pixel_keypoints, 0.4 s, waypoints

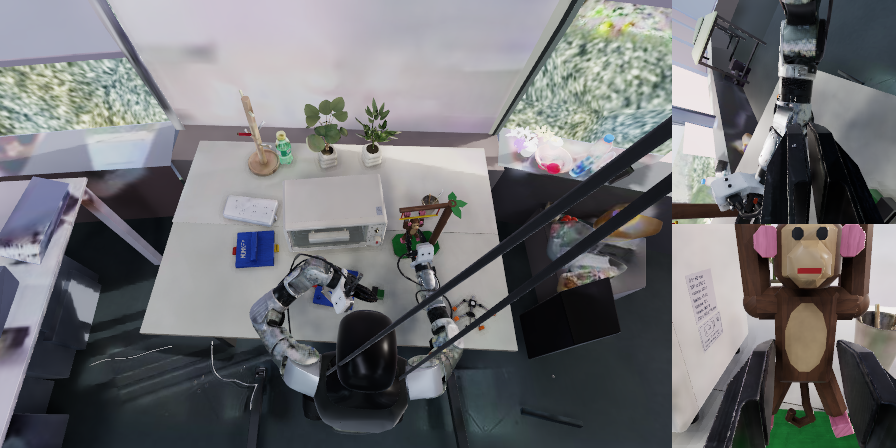R 245 31 1156, -16 -91 39, 99 -15 6, 32. L 96 193 935, 88 44 17, -46 73 50, 0. Camera 1137, -1 -47 -88

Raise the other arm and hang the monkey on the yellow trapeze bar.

R586564489573511490579509488 L496583500535615500539608500
